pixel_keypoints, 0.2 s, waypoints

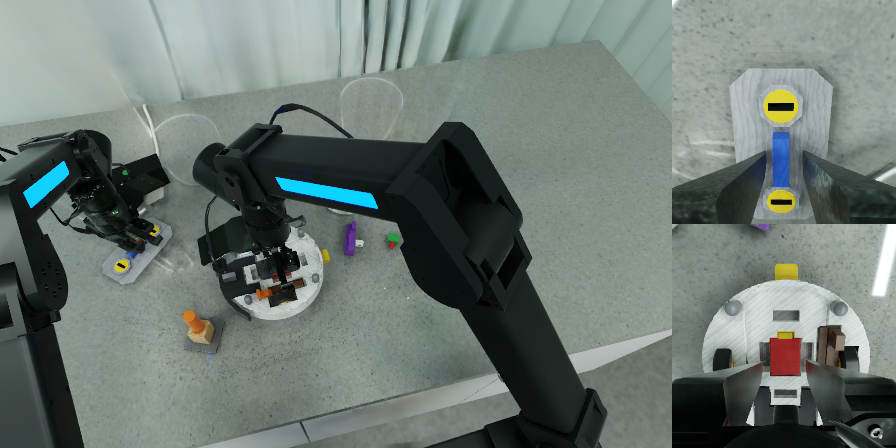R -94 55 684, -1 51 86, 31 82 -49, 39. L -364 39 774, -1 53 85, -89 -39 24, 28. Camera 713, 1 -52 -85

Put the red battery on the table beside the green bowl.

R432500514437533514446583510 L267471484286520486308536486
